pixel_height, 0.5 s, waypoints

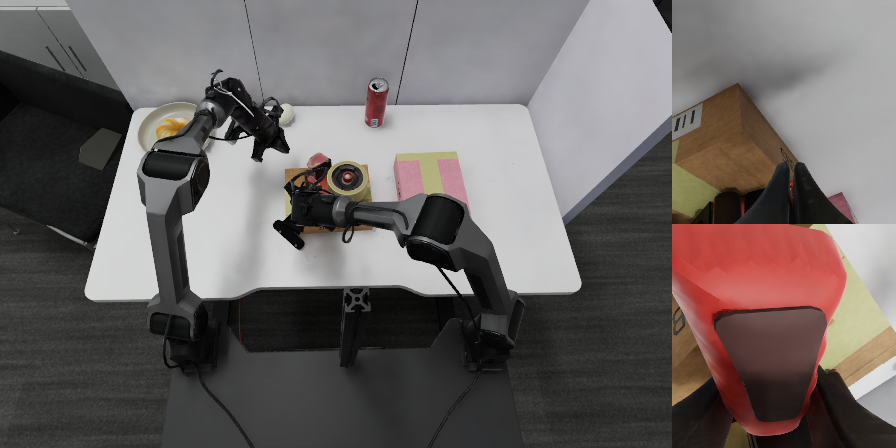R -53 848 483, -1 86 51, -74 -35 58, 36. L -127 820 632, 44 90 5, 33 -22 92, 0. Camera 934, 1 89 46, 100 -1 0

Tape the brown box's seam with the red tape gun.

R311206087500500501516 L283149114
